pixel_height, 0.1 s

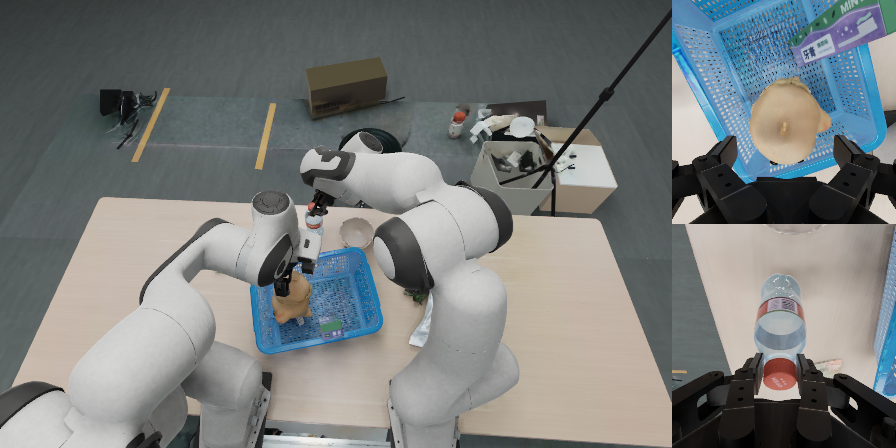R -75 969 685, -48 88 2, -5 -1 -100, 30. L -126 906 423, 0 100 0, -16 0 -99, 85. Camera 1143, -1 84 54, 100 1 0

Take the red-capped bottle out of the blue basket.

R314207178500500501483 L290276236500500500500
